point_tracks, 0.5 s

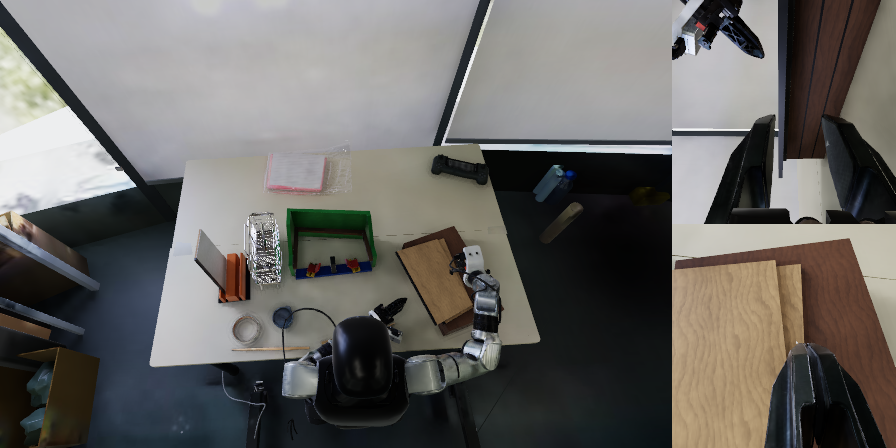R 380 118 1145, -16 -35 92, 98 -18 10, 0. L 208 243 1133, 84 -47 27, 1 51 86, 29. Camera 1175, -2 -49 -87
0: (477.9, 280.8, 1.035)
1: (455.0, 262.4, 1.145)
2: (461.1, 261.2, 1.146)
10: (371.9, 324.1, 1.100)
11: (402.5, 305.6, 1.154)
12: (404.8, 300.4, 1.112)

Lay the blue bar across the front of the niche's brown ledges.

0: (477.8, 280.8, 1.035)
1: (455.0, 262.4, 1.145)
2: (461.1, 261.2, 1.147)
10: (374.8, 322.5, 1.096)
11: (405.7, 304.0, 1.148)
12: (408.1, 298.8, 1.106)
